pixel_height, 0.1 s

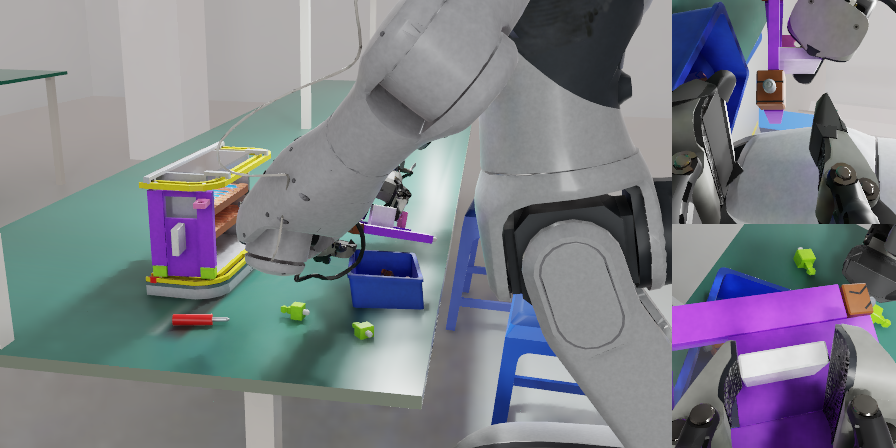R 76 329 1173, 2 29 -96, -94 -32 -12, 45. L 10 326 1081, 30 27 92, 18 -96 22, 37. Camera 452, 0 29 96, 100 0 0

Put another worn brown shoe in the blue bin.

R383211122500500500455 L349226120500500500499
